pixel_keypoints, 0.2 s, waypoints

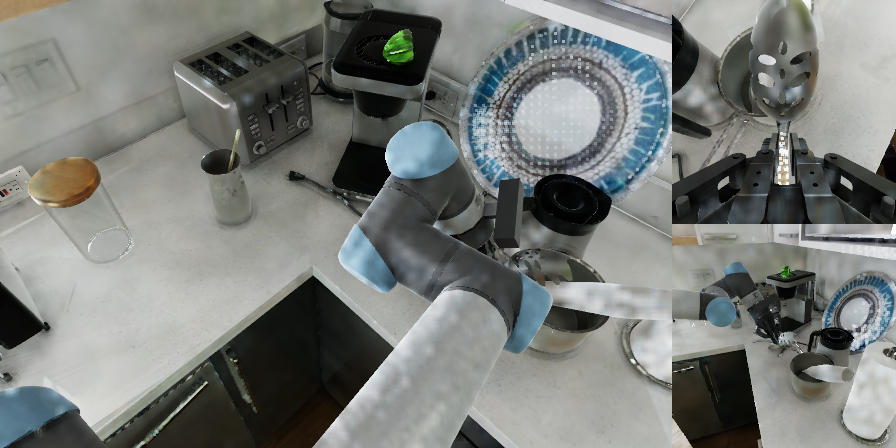R 246 65 687, 53 52 67, -26 85 -46, 10. Camera 760, 0 -64 -77

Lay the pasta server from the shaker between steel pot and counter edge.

R676599471680654475676670481
